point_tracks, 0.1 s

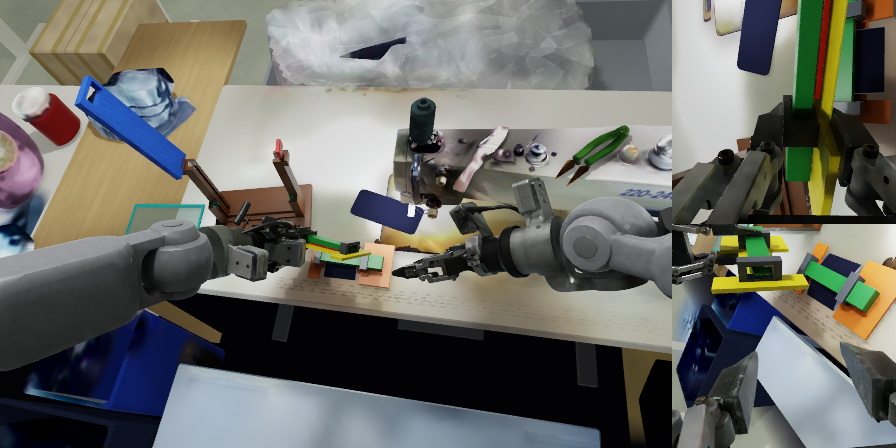R 118 73 738, -68 20 71, 69 -18 70, 58. L -52 27 836, 55 -7 84, -10 98 15, 25. Camera 870, -16 -44 -88
0: (473.7, 258.0, 0.652)
1: (394.1, 274.6, 0.710)
2: (421.5, 262.6, 0.765)
10: (263.9, 245.5, 0.736)
11: (306.7, 250.3, 0.840)
12: (309.0, 226.6, 0.833)

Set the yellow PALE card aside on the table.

0: (468.9, 256.0, 0.656)
1: (390.2, 272.7, 0.714)
2: (418.5, 262.5, 0.769)
10: (275.4, 262.2, 0.746)
11: (320.1, 257.8, 0.844)
12: (321.2, 247.4, 0.840)
